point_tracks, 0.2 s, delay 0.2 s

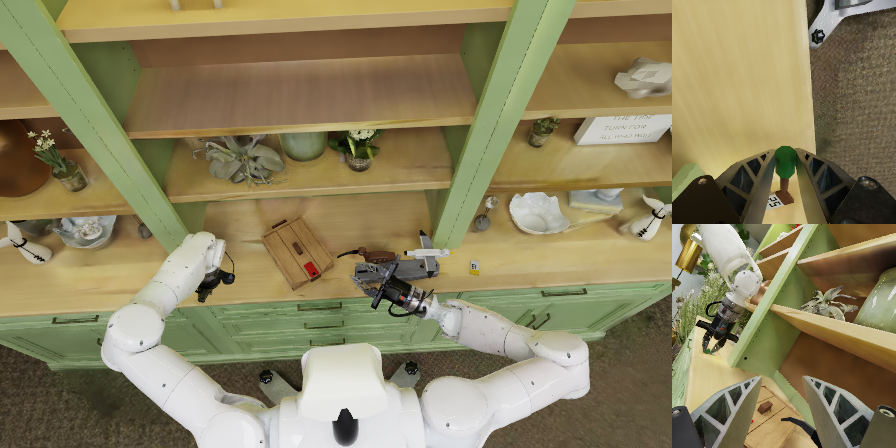R 63 137 1162, -89 -44 12, 44 -90 -4, 38. L -420 212 1310, -22 48 85, -10 85 -51, 15. Camera 1265, -2 -54 -84
0: (395.0, 289.9, 1.147)
1: (353.2, 279.9, 1.163)
2: (362.0, 262.1, 1.160)
10: (206.1, 275.0, 1.208)
11: (206.6, 293.6, 1.301)
12: (209.5, 283.6, 1.318)

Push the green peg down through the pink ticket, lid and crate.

0: (388.7, 293.0, 1.170)
1: (347.7, 288.6, 1.201)
2: (353.1, 270.5, 1.194)
10: (212.7, 270.5, 1.194)
11: (221.5, 286.7, 1.296)
12: (222.4, 280.8, 1.305)
